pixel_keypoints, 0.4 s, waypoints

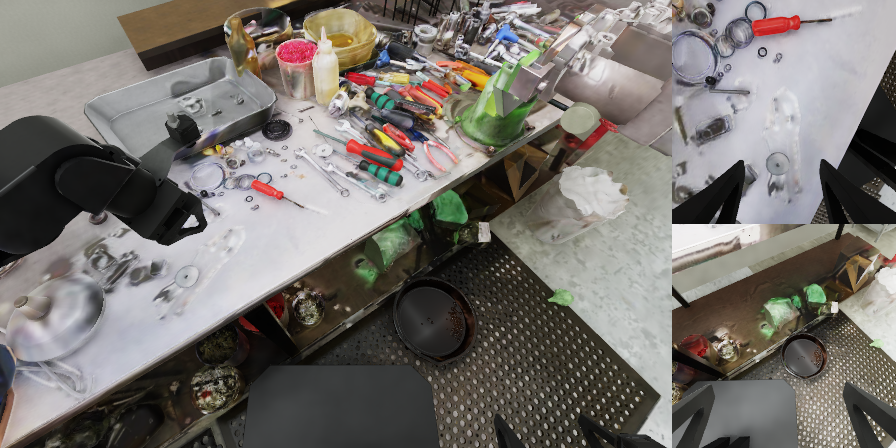R 245 239 351, 0 -36 93, 100 1 0, 99. L -214 -13 423, 15 25 96, 83 50 -26, 57. Base. Camera 499, 1 -49 -87

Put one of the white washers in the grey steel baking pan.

R804922500659802500755802500 L303520692359598612332547627 B500500500
